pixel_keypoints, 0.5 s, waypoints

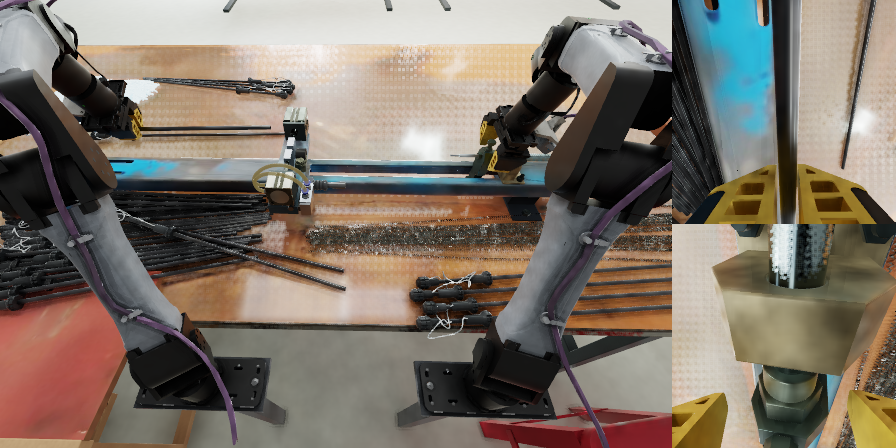R 334 -152 637, -17 45 88, 2 89 -46, 63. L -422 -197 619, 5 25 97, 1 -97 25, 7. Camera 551, -1 -61 -80

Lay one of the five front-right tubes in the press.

R694330500648372502658420498 L266315548309369535308380536
